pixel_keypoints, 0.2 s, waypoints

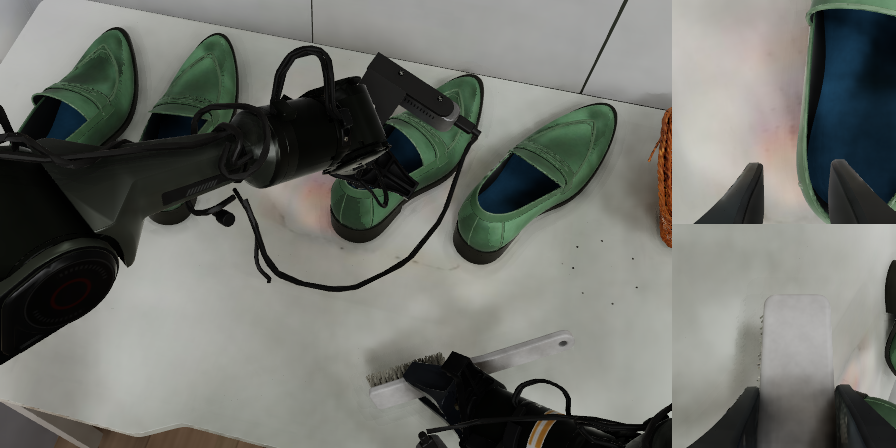R 91 169 704, -68 -19 71, -41 -70 -58, 31. L 13 -79 764, 3 0 100, 83 56 -2, 27. Camera 763, 0 -48 -88

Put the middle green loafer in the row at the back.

R690811500591751487585734513 L523378507539409506507378505
